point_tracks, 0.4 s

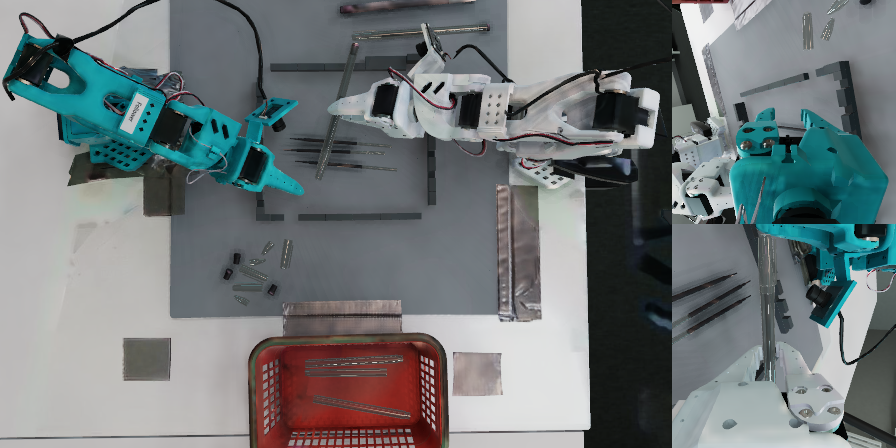R 2 -128 794, -84 -11 54, -49 -29 -82, 8. L -52 -41 807, 65 31 70, -67 -20 71, 23. Camera 865, -2 -1 -100
0: (438.8, 108.5, 0.730)
1: (344.1, 111.6, 0.806)
2: (331.3, 100.7, 0.783)
10: (204.0, 145.1, 0.723)
11: (276.4, 183.5, 0.822)
12: (300.8, 190.1, 0.791)

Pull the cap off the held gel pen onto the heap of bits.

0: (436.3, 105.9, 0.740)
1: (336.9, 102.0, 0.805)
2: (328.7, 95.8, 0.787)
10: (215.5, 146.6, 0.726)
11: (289.1, 184.5, 0.822)
12: (313.5, 190.2, 0.791)
